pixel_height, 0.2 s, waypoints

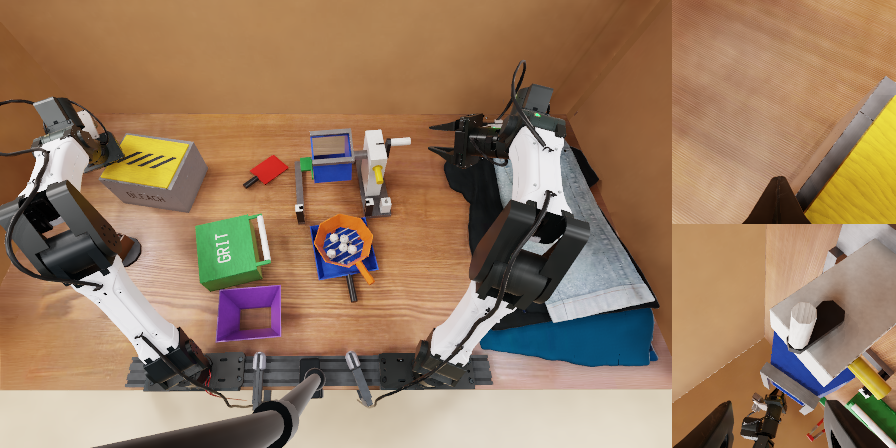R 221 564 507, -70 48 52, 8 78 -61, 43. L -585 675 549, -33 77 55, 86 1 50, 0. Camera 805, 0 89 46, 100 0 0

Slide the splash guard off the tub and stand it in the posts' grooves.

R435138241500501501501 L114156125500502498501
